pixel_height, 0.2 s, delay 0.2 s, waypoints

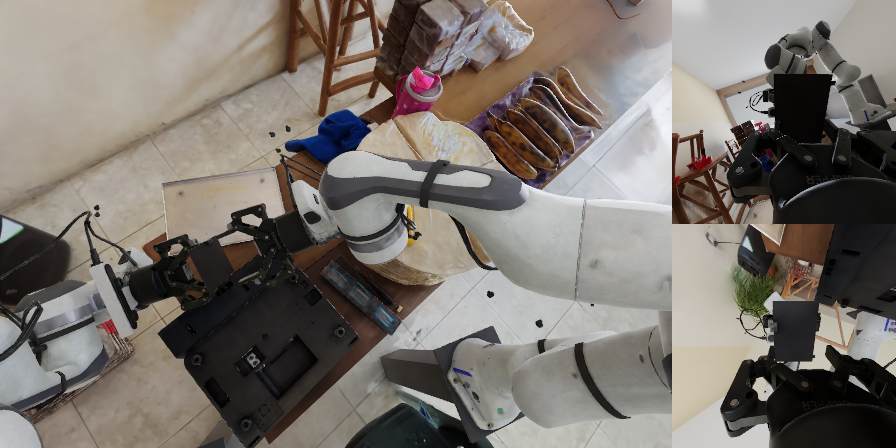R -109 612 147, -88 35 -34, 46 40 -79, 88. L -135 649 153, 91 -31 28, 40 42 -82, 77. Camera 914, 14 93 35, 99 -15 0

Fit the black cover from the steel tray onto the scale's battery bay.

R214265296499500500500 L218261265500500501460
